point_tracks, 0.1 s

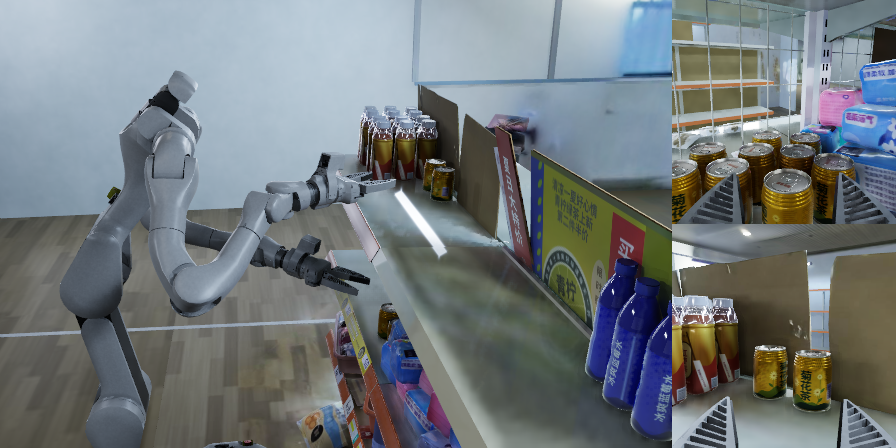R 119 -120 1852, 76 -18 63, 65 28 -71, 79. L 67 177 1957, 88 29 -37, -44 28 -85, 72. Camera 975, 0 -94 -34
0: (346.7, 186.0, 1.777)
1: (367.3, 175.4, 1.887)
2: (392.8, 184.0, 1.817)
10: (322.8, 272.4, 2.001)
11: (352.7, 291.7, 1.918)
12: (366.1, 280.0, 1.996)

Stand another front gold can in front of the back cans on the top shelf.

0: (346.8, 186.1, 1.777)
1: (367.2, 175.4, 1.888)
2: (393.0, 184.1, 1.817)
10: (324.2, 277.8, 1.996)
11: (354.4, 297.6, 1.912)
12: (368.0, 285.1, 1.996)
